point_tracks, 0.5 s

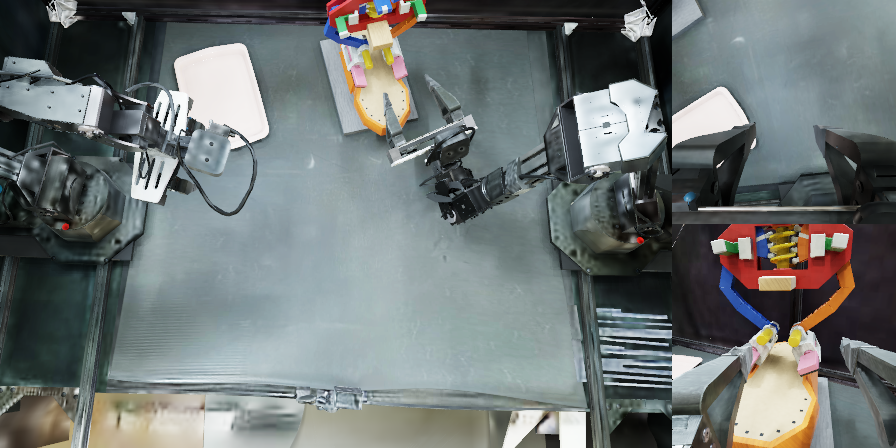R 120 -225 884, -40 -92 -3, 91 -40 6, 69. L -208 -87 789, 29 18 94, -23 97 -12, 50. Camera 937, 1 -28 -96
0: (435.6, 155.6, 0.887)
1: (383.5, 100.3, 0.881)
2: (431.3, 79.9, 0.886)
10: (147.7, 139.5, 0.677)
11: (191.8, 188.5, 0.785)
12: (204.1, 144.2, 0.793)

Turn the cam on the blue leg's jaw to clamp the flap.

0: (435.6, 155.6, 0.887)
1: (383.3, 100.3, 0.881)
2: (431.4, 79.8, 0.886)
10: (139.3, 140.5, 0.679)
11: (188.3, 195.7, 0.779)
12: (194.2, 151.9, 0.797)
